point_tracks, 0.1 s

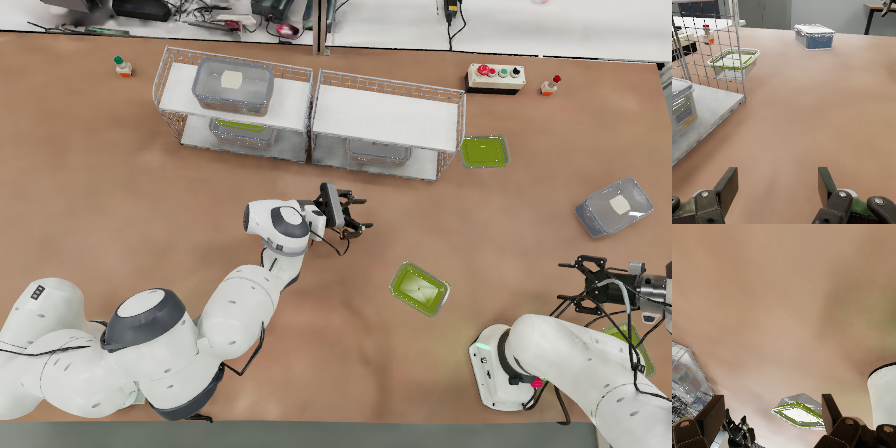R 585 149 1078, -72 -5 69, 1 100 8, 81. L 87 -29 1170, 86 -3 50, 21 93 -31, 70. Camera 1176, 5 -29 -95
0: (613.6, 288.0, 0.994)
1: (559.9, 261.8, 1.074)
2: (558.6, 299.7, 1.082)
10: (329.7, 214.4, 1.109)
11: (370.3, 228.4, 1.155)
12: (362.8, 199.4, 1.184)

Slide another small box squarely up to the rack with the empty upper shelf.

0: (630.7, 310.8, 0.983)
1: (575.6, 283.6, 1.071)
2: (576.5, 321.4, 1.079)
10: (329.9, 214.3, 1.110)
11: (370.3, 228.3, 1.157)
12: (362.8, 199.2, 1.186)
